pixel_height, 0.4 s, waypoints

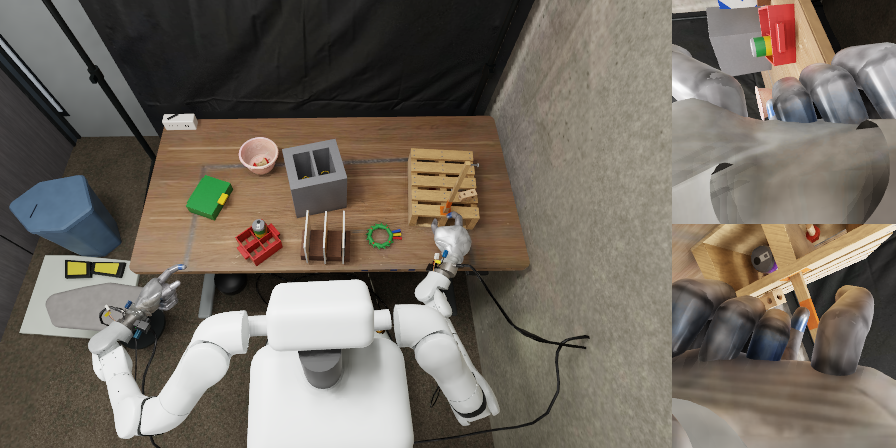R 355 1218 653, -26 43 87, -94 9 -33, 37, tips -49 -146 219, -51 -202 220, -19 -163 137, 2 -167 131, 22 -172 125. L -511 1220 439, 96 -7 27, -17 65 74, 91, tips -54 115 214, -58 225 215, -11 152 136, 10 155 132, 31 158 127. Camera 1350, -1 89 46, 100 1 0

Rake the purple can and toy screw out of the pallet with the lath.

R449216134519528514502t500500500i500500500r500500500 L182280130500500500501t500500500i500500500
